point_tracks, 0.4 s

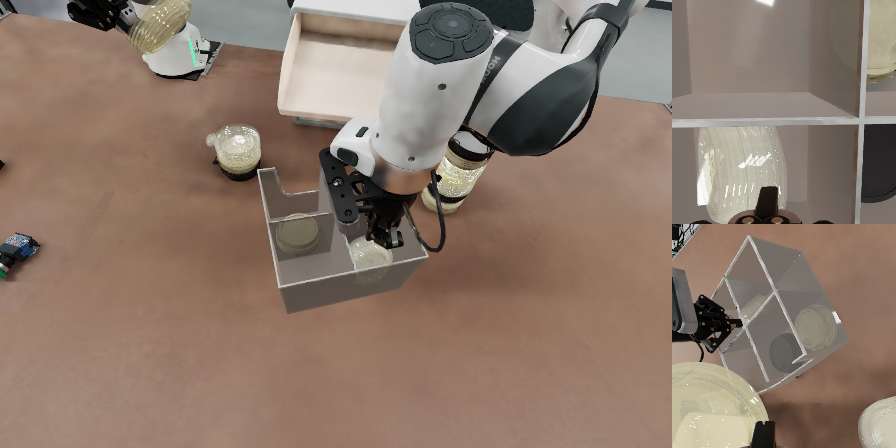R -271 -262 444, 64 62 45, -69 22 69, 2. L 64 19 563, -9 51 86, -26 -84 47, 0. Camera 567, 9 -58 -81
0: (48.7, -52.8, 0.390)
1: (141.6, 29.4, 0.436)
2: (137.2, 39.4, 0.452)
10: (388.4, 194.7, 0.461)
11: (370.8, 230.0, 0.568)
12: (374.4, 240.0, 0.559)

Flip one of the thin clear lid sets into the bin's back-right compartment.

0: (48.8, -52.9, 0.390)
1: (141.4, 29.9, 0.437)
2: (137.5, 39.0, 0.451)
10: (398.8, 166.3, 0.412)
11: (376.5, 211.9, 0.518)
12: (380.6, 222.3, 0.508)
